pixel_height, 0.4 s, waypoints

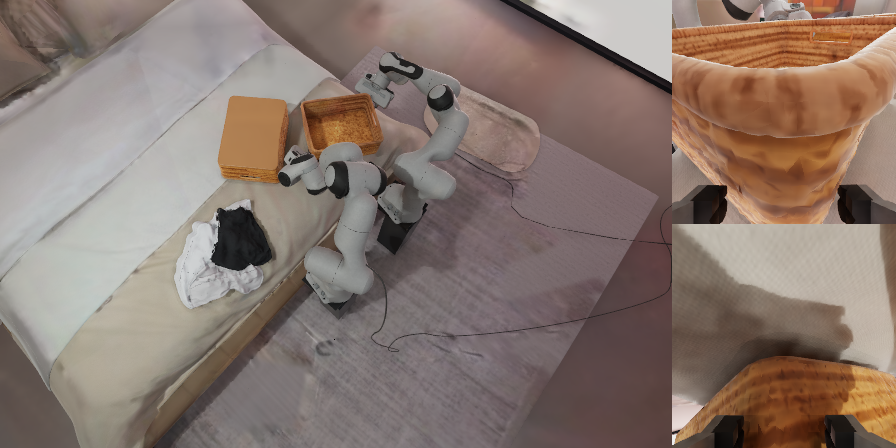R -111 1481 900, 38 58 72, -75 -26 61, 45. L 156 1493 1225, -54 51 -67, -78 -1 63, 62. Camera 2010, 0 94 35, 100 0 0

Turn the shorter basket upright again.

R318155524506505499501 L361109516496495506499
